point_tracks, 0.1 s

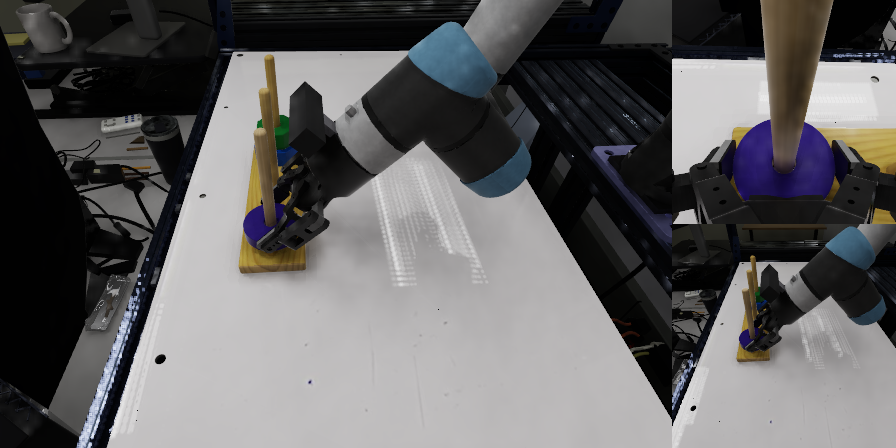R -85 -4 505, -71 52 48, -7 -72 69, 68. Camera 411, 0 -69 -72
0: (335.6, 165.6, 0.448)
1: (268.0, 247.2, 0.475)
2: (271.2, 197.9, 0.535)

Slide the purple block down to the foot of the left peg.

0: (336.6, 172.9, 0.456)
1: (270.8, 240.4, 0.497)
2: (272.4, 213.7, 0.530)
